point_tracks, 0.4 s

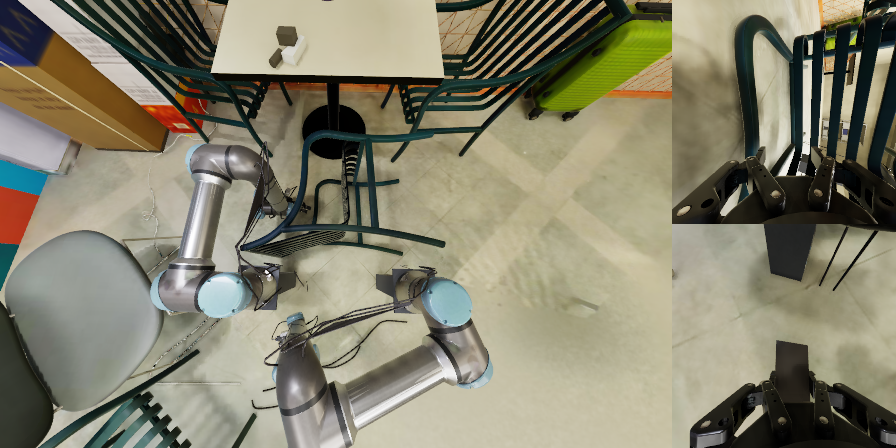R -231 615 1061, -3 5 100, 96 -26 4, 52. L -174 -86 1181, 88 31 35, 42 -18 -89, 75. Camera 1250, -1 -23 -97
0: (290.7, 345.6, 0.942)
1: (289.0, 334.8, 1.060)
2: (301.4, 331.2, 1.063)
10: (289.8, 203.6, 1.139)
11: (310.6, 208.4, 1.138)
12: (306.3, 212.0, 1.223)

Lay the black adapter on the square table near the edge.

0: (277.4, 355.5, 0.846)
1: (283.8, 339.6, 0.967)
2: (289.3, 337.7, 0.964)
